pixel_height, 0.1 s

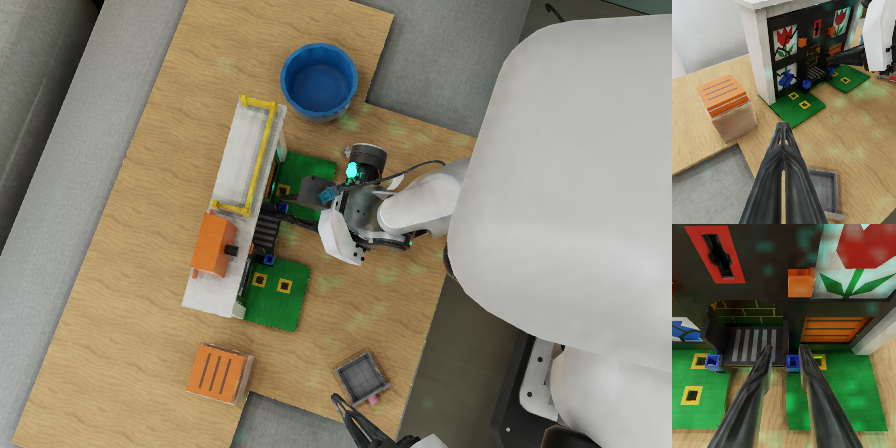R -56 873 184, -85 49 20, 23 0 97, 19. L 7 808 -40, -62 23 74, 77 3 64, 0. Camera 955, 0 98 18, 100 0 0

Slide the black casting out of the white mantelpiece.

R286207079500500499499 L345409149499500499500
